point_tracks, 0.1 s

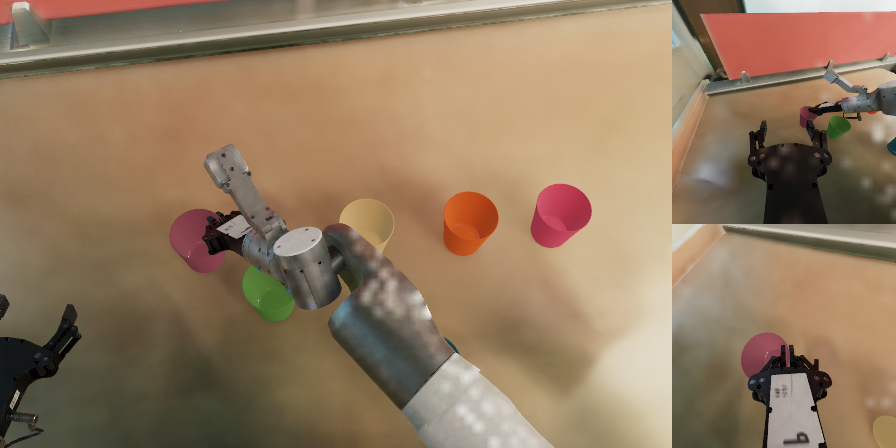R -171 -4 998, -55 -23 80, 78 -49 40, 6. L -327 97 747, 13 -76 64, 99 12 -5, 70. Camera 974, 0 -44 -90
0: (256.1, 242.2, 0.902)
1: (210.1, 225.7, 0.993)
2: (225.1, 217.0, 1.003)
10: (-16.9, 418.5, 0.670)
11: (73.8, 319.5, 0.745)
12: (-6.9, 308.9, 0.749)

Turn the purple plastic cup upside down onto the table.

0: (263.9, 235.1, 0.867)
1: (213.3, 216.3, 0.955)
2: (225.5, 209.9, 0.964)
